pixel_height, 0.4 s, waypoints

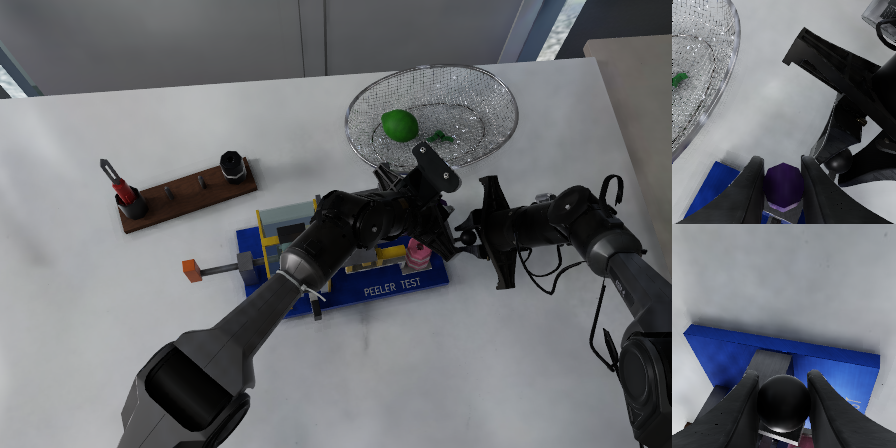R 205 823 342, -44 87 23, 13 31 -94, 26. L 152 746 361, 60 68 42, 57 0 -82, 21. Camera 893, 0 91 41, 100 0 0

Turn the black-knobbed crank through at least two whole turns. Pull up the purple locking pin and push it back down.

R467238069500500500497 L437214120498501501488
